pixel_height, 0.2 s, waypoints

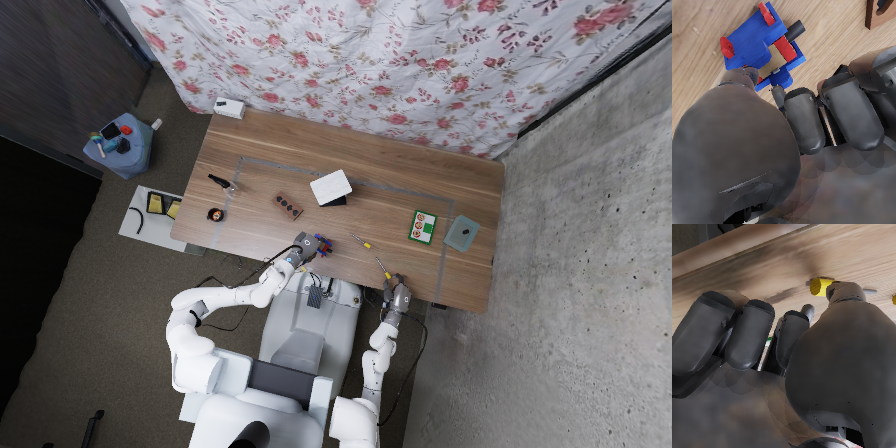R 238 1276 14, -23 80 55, -89 6 -46, 22, tips -26 -154 233, -24 -183 232, 0 -139 141, 17 -145 132, 34 -150 121. L -81 1186 136, 2 100 3, 32 -4 95, 22, tips -39 152 233, -40 184 232, -8 139 139, 10 147 132, 30 150 125. Camera 1305, 0 98 20, 100 0 0

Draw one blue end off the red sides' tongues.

R392280037500500500503t500499500i500501500 L317248119500500500499m500500500
